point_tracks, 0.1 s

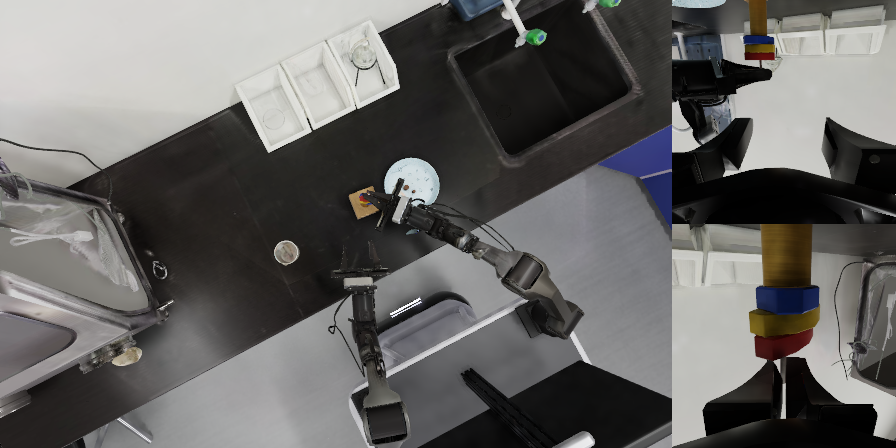R 93 -87 1086, -91 -42 5, -42 90 -10, 2. L 62 62 1037, -4 -98 18, -100 5 0, 61. Camera 1237, 0 -9 -100
0: (404.9, 211.4, 1.080)
1: (369.1, 191.2, 1.087)
2: (366.0, 197.9, 1.085)
10: (360.6, 289.5, 1.015)
11: (343.8, 246.9, 1.036)
12: (372.6, 245.5, 1.037)

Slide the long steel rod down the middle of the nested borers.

0: (404.0, 213.2, 1.086)
1: (368.2, 193.7, 1.091)
2: (365.4, 199.8, 1.089)
10: (360.6, 289.5, 1.015)
11: (343.7, 246.9, 1.037)
12: (372.7, 245.6, 1.037)
